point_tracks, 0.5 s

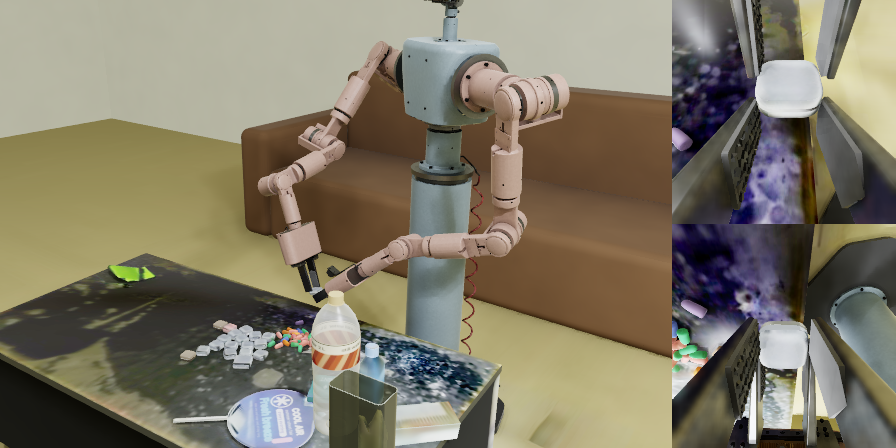R -73 186 2008, 26 96 11, 55 -24 80, 32. L -43 215 1995, -65 44 62, 56 -27 78, 34. Camera 943, 0 -94 -34
0: (301.2, 247.7, 1.995)
1: (306.9, 288.2, 1.987)
2: (316.8, 282.8, 2.028)
10: (348.0, 279.8, 1.921)
11: (326.7, 292.1, 2.016)
12: (316.4, 298.6, 1.974)

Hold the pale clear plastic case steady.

0: (296.4, 248.6, 2.007)
1: (306.5, 287.8, 1.991)
2: (315.8, 282.8, 2.028)
10: (348.0, 279.7, 1.921)
11: (326.2, 292.4, 2.014)
12: (316.8, 298.2, 1.975)
